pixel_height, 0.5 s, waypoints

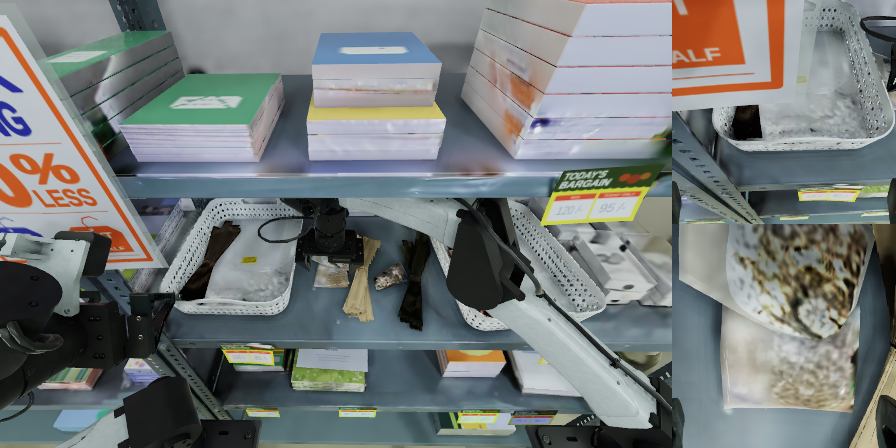R -21 503 425, -3 99 11, 100 3 -4, 90. L -266 314 214, 4 55 83, 100 -1 -4, 97. Camera 550, -1 67 75, 100 2 0

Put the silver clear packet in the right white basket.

R329260044505501504500 L127300236500500500501
